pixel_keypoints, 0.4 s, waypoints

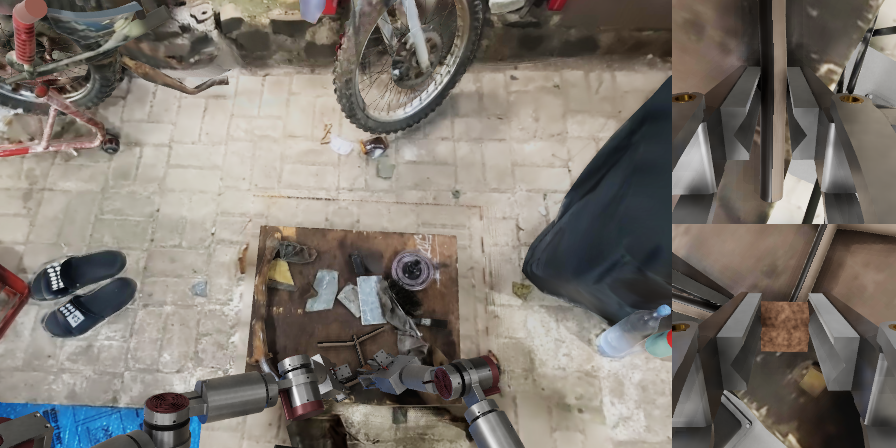R 75 351 1383, -38 16 91, 77 -48 41, 26. L 16 396 1399, 27 36 89, 37 81 -45, 15. Camera 1450, 0 -44 -90

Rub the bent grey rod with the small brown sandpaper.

R550714509520715510533702508 L493731500508746502505734498
